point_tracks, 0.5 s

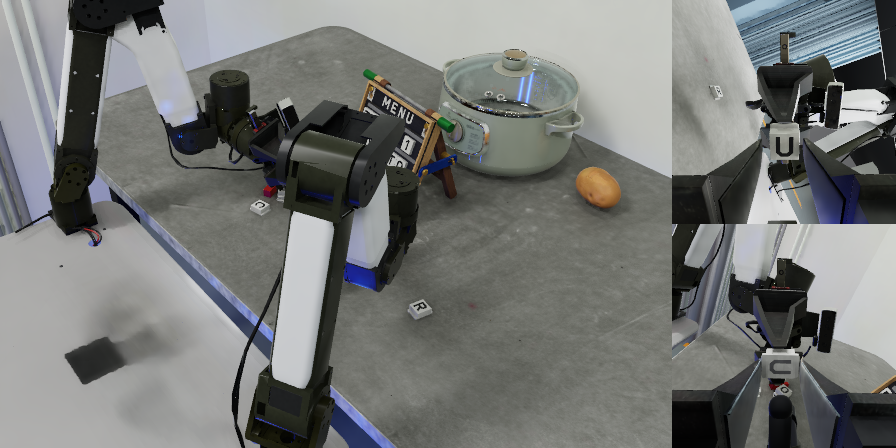R -39 -68 1070, -65 -46 61, 72 -64 28, 29. L -56 -77 1083, 65 47 -60, -25 -62 -75, 31. Camera 736, 0 -79 -61
0: (364.0, 214.6, 0.997)
1: (296.4, 187.6, 1.063)
2: (321.2, 166.6, 1.076)
10: (251.0, 139.4, 1.155)
11: (292.8, 159.9, 1.064)
12: (302.8, 183.2, 1.102)

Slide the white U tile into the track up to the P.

0: (364.1, 215.0, 0.997)
1: (300.0, 185.2, 1.065)
2: (318.3, 169.8, 1.075)
10: (251.4, 139.3, 1.155)
11: (295.3, 165.0, 1.071)
12: (301.1, 178.0, 1.093)
